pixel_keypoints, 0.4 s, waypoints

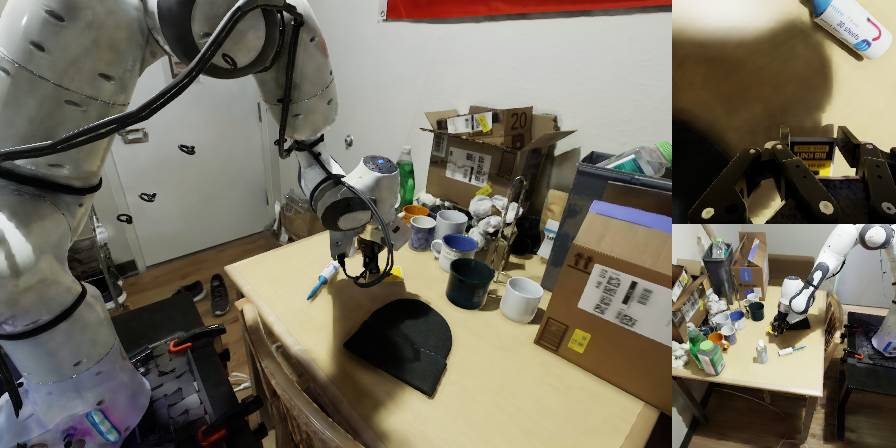R 84 129 884, -1 72 70, -5 -70 71, 47. Camera 579, 2 -88 -47

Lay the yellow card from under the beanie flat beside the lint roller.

R505502496505560502500550469
